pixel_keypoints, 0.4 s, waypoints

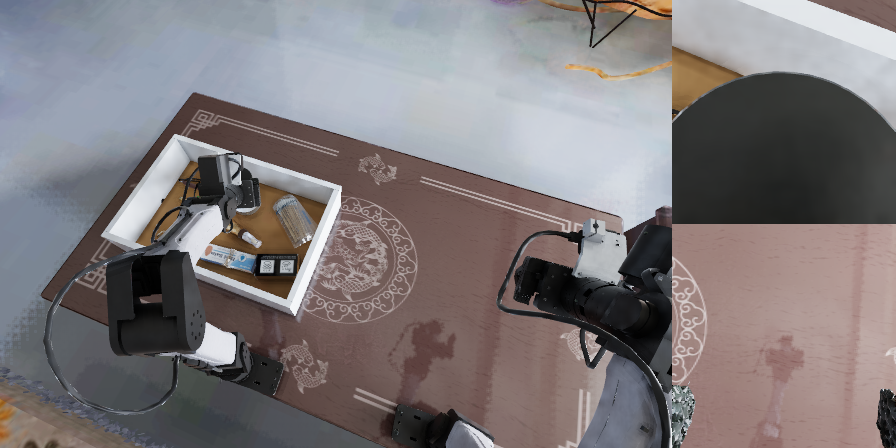R 340 94 523, 15 -4 99, 96 26 -13, 94. L -249 -90 854, -4 -27 96, 100 -6 3, 77. Camera 828, 0 -42 -91

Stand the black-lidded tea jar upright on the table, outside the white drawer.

L374415348411406370372409370
